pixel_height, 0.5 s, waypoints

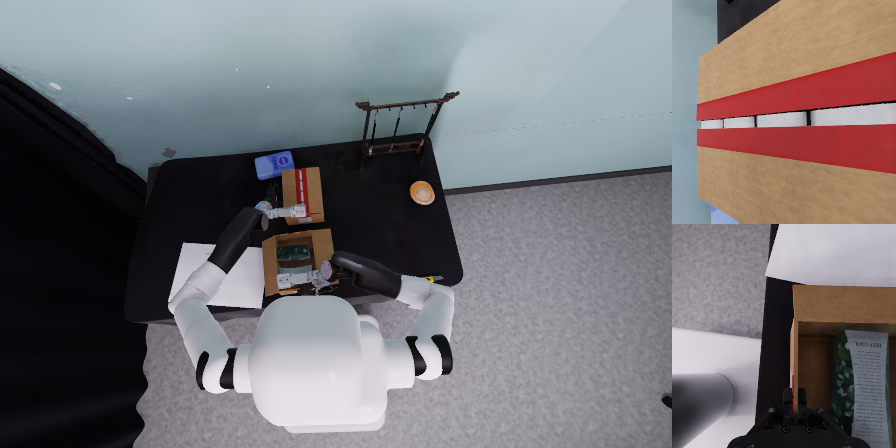R -147 1208 191, -54 83 -10, -16 2 99, 4. L -255 1208 566, 14 69 71, 6 71 -70, 70. Camera 1264, -1 94 34, 100 1 0

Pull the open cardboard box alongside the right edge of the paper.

R297289055500499500496 L277195056500500500500
